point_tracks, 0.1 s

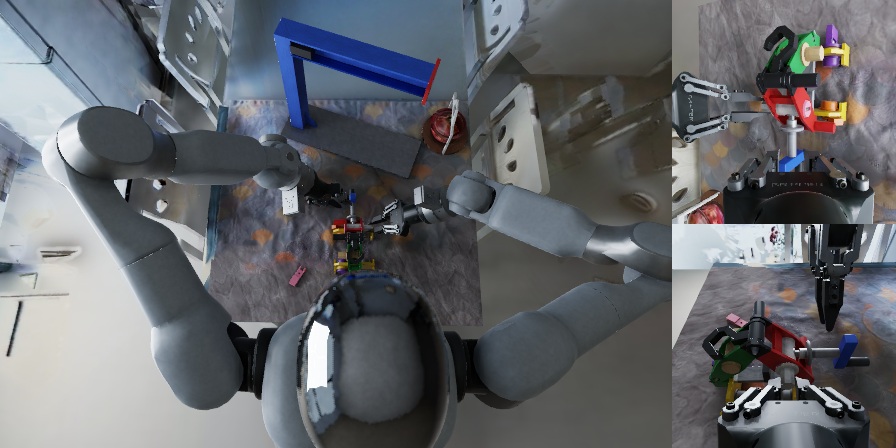R 89 9 1162, -69 24 69, 0 -95 32, 17. L 22 -48 1142, 51 25 82, -86 18 48, 30. Camera 1217, -1 -31 -95
0: (406.6, 216.1, 1.079)
1: (370.2, 234.3, 1.156)
2: (369.8, 220.9, 1.168)
10: (319.2, 190.7, 1.043)
11: (336.1, 207.2, 1.154)
12: (353.0, 203.2, 1.130)

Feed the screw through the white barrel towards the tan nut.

0: (406.7, 216.1, 1.079)
1: (370.1, 231.2, 1.158)
2: (369.9, 223.9, 1.165)
10: (318.1, 190.1, 1.044)
11: (335.1, 206.6, 1.155)
12: (352.1, 202.5, 1.131)
